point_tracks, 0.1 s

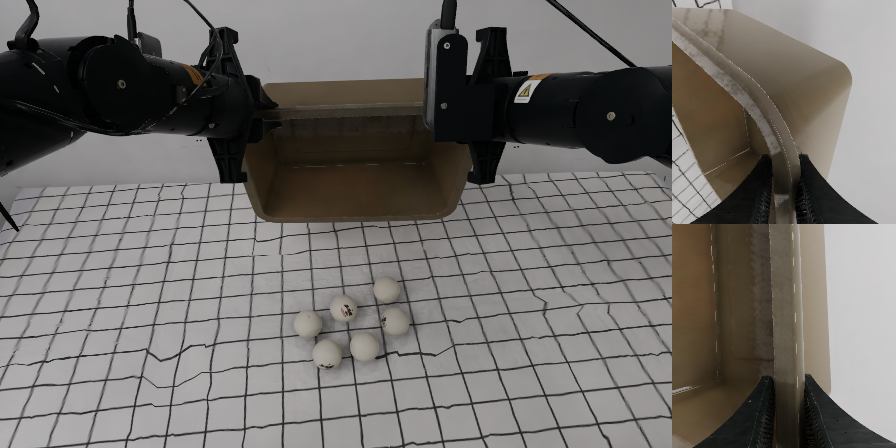R 119 -130 472, -37 -26 89, -3 -96 -29, 13. L -79 -123 474, 38 -15 91, -3 -99 -15, 12. Camera 546, -3 -69 -73
0: (524.1, 110.3, 0.365)
1: (441.3, 123.8, 0.477)
2: (442.5, 93.4, 0.467)
10: (192.7, 103.0, 0.365)
11: (265.6, 100.5, 0.472)
12: (267.3, 129.5, 0.477)

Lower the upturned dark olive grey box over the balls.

0: (522.1, 193.4, 0.373)
1: (440.5, 161.5, 0.475)
2: (442.1, 144.4, 0.465)
10: (194.4, 189.1, 0.370)
11: (266.2, 151.0, 0.468)
12: (267.8, 168.5, 0.476)
